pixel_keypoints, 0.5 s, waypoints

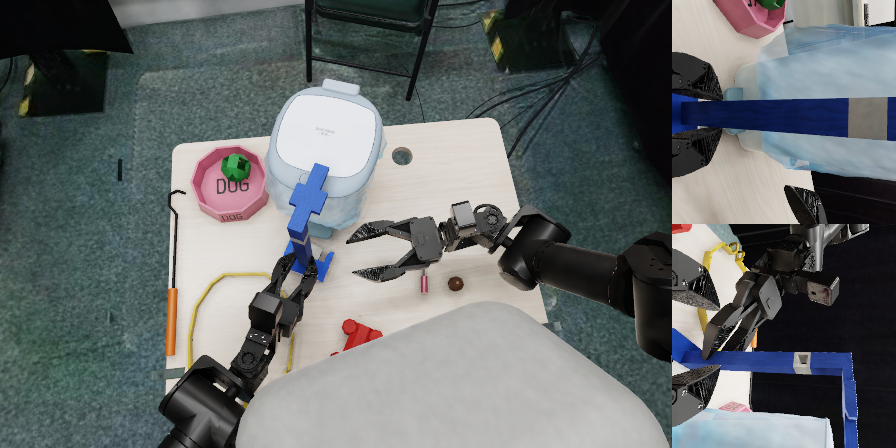R 33 63 803, -97 21 7, -18 -93 31, 56. L -67 71 868, 32 -70 63, 94 34 -10, 26. Camera 914, 0 -31 -95

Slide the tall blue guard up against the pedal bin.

R579529500521580499513519501 L452626508474553510465549506
